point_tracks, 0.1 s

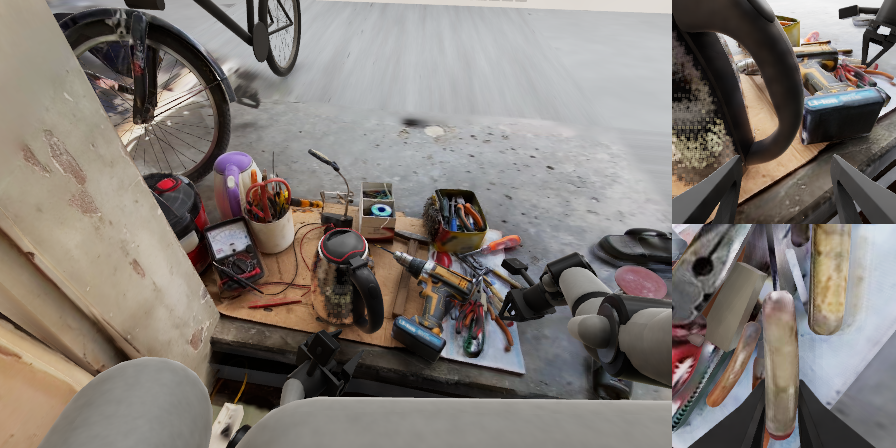R 418 224 816, -30 56 77, 93 -1 37, 19. L 24 238 653, 68 -35 65, 71 53 -45, 56. Base. Camera 765, -1 -70 -71
0: (544.2, 295.6, 0.723)
1: (500.2, 316.0, 0.809)
2: (511.9, 314.2, 0.823)
10: (303.2, 385.5, 0.576)
11: (362.7, 358.5, 0.636)
12: (334.6, 331.6, 0.670)
base: (0.000, 0.000, 0.000)

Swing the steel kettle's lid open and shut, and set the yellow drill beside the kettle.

0: (544.5, 290.5, 0.719)
1: (502.6, 314.8, 0.801)
2: (513.3, 313.6, 0.813)
10: (303.8, 383.2, 0.574)
11: (363.6, 356.2, 0.633)
12: (335.4, 329.2, 0.668)
